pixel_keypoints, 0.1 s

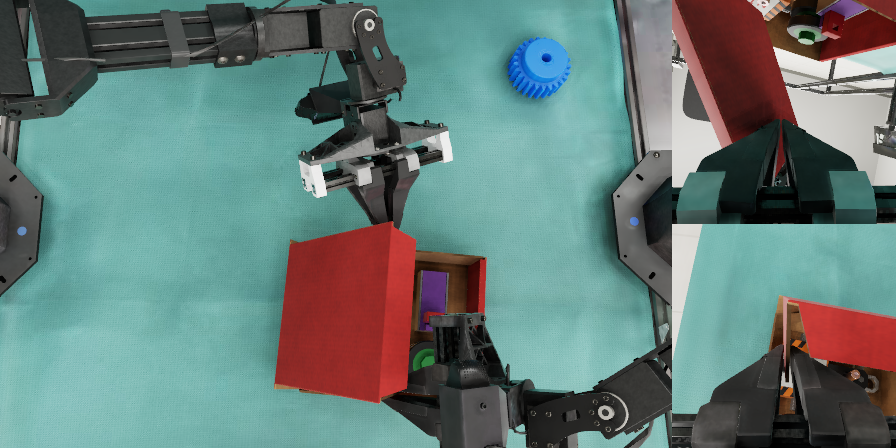R 52 166 590, -80 10 59, -4 -99 11, 2. L 54 6 631, 17 93 33, 92 -27 29, 0. Camera 786, 2 -22 -98

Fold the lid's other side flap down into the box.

R676764524558765512557737511 L540345510564506510548513510
